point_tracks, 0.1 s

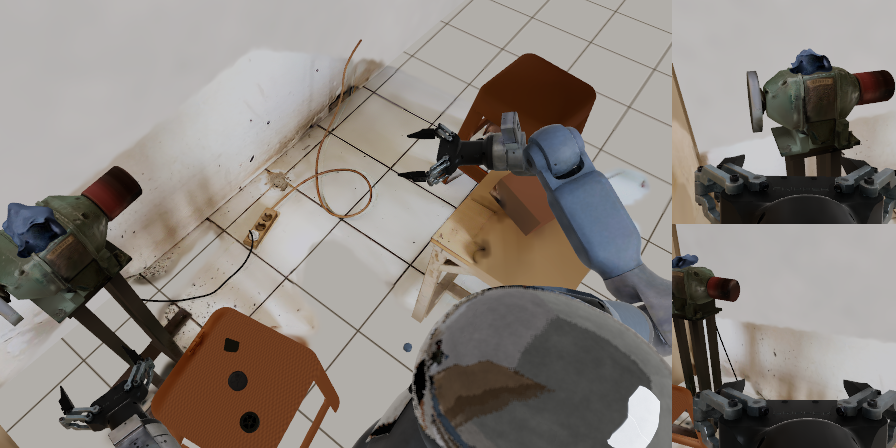R 140 -146 1059, -91 -3 42, 25 -84 48, 103. L -402 233 824, -67 -42 61, 73 -51 45, 103. Camera 1594, 0 -54 -84
0: (459.4, 153.3, 1.009)
1: (396.6, 178.4, 1.030)
2: (407.4, 133.2, 1.089)
10: (122.3, 412.3, 0.751)
11: (126.5, 341.9, 0.852)
12: (55.3, 390.0, 0.796)

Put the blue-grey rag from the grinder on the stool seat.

0: (473.3, 147.7, 1.014)
1: (412.6, 175.7, 1.044)
2: (420.8, 132.9, 1.099)
10: (119.1, 403.1, 0.747)
11: (124.9, 337.6, 0.854)
12: (50.3, 380.7, 0.789)
